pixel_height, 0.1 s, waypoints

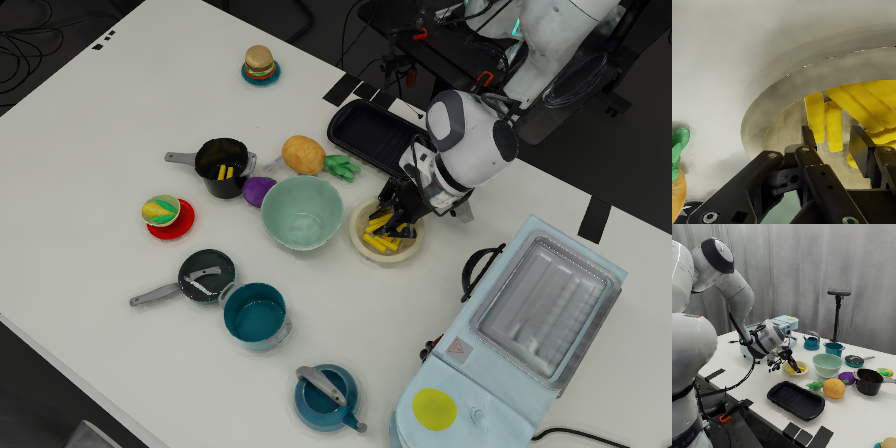R 95 960 505, -55 83 -1, 19 11 -98, 32. Camera 981, 1 89 46, 100 -1 0

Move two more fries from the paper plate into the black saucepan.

R377224021501500501501
